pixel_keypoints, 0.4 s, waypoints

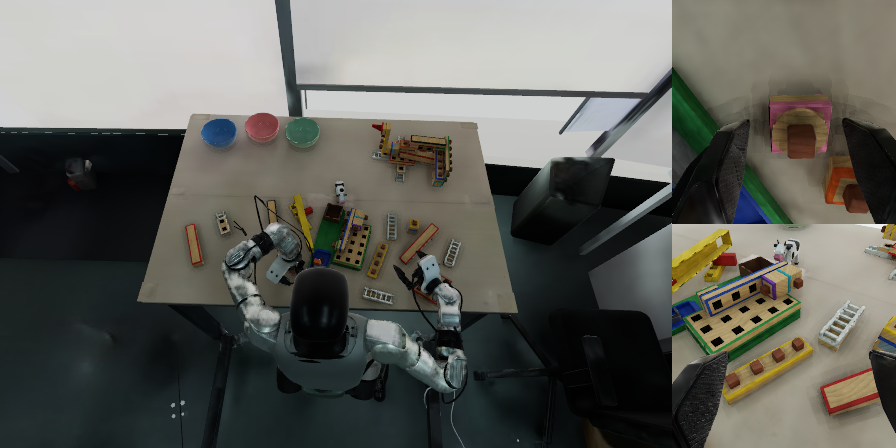R 210 110 1093, -53 -56 64, 84 -46 29, 80. L -143 144 1197, -2 49 87, -80 -53 27, 52. Camera 1139, 2 -48 -88

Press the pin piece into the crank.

R598596500556569499584542501 L453543503453562498460570508
